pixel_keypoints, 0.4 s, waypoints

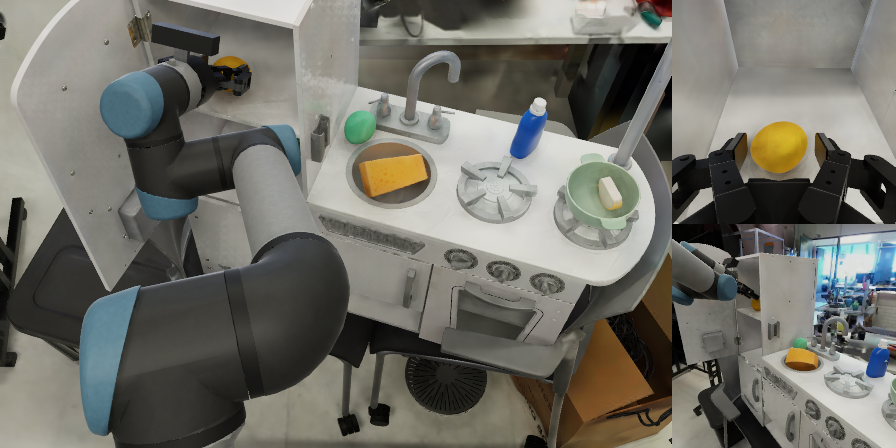R -180 -248 1182, 27 -36 89, 95 26 -18, 60. Camera 1138, 0 -57 -82

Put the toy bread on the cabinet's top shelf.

R392325402395334422446321417
